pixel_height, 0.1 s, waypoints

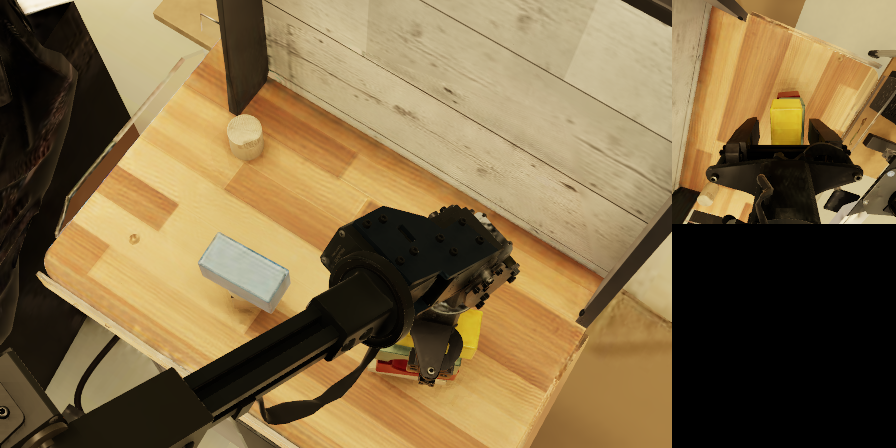R 70 677 188, 1 100 1, -21 1 -98, 52. Camera 771, 0 93 36, 100 0 0

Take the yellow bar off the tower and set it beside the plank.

R437321094500500500448
